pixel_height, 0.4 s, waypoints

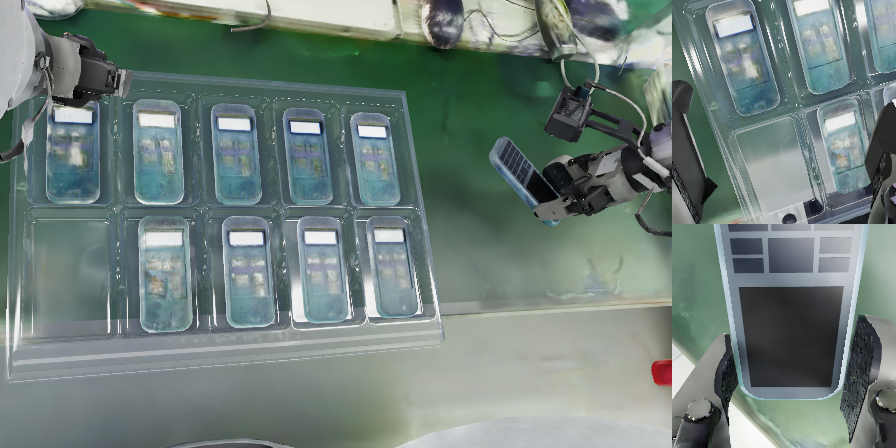R 501 626 299, -36 93 -1, 55 23 80, 54. L -56 493 287, 22 85 47, 98 -18 -13, 76. Camera 704, 31 89 33, 94 -33 0

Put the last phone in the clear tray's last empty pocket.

R502202124485511551460 L150099219501529488499
